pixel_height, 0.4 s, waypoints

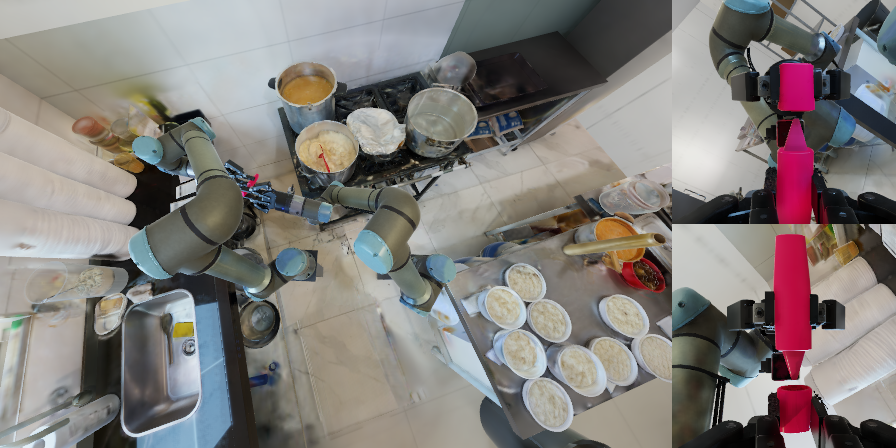R -343 629 311, -96 -19 19, -26 82 -50, 24. L -348 665 378, 96 21 -16, -26 83 -50, 26. Camera 996, -1 96 29, 100 2 0

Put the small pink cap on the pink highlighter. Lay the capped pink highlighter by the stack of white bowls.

R249190357500500500476 L251182331500500500474
